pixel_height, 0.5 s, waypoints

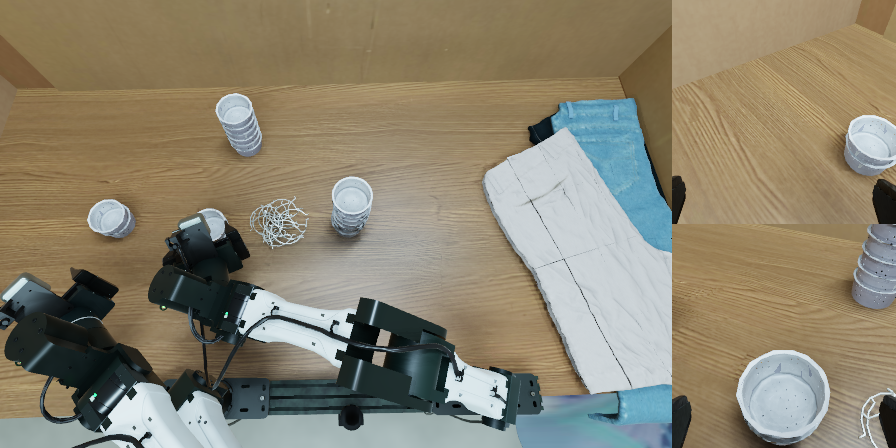R -246 674 214, -36 45 82, 91 -1 40, 90. L -450 605 90, -75 39 54, 59 0 81, 91. Camera 801, 1 94 33, 100 -1 0

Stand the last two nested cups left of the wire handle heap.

R204236126500500500501 L054295196500500500501
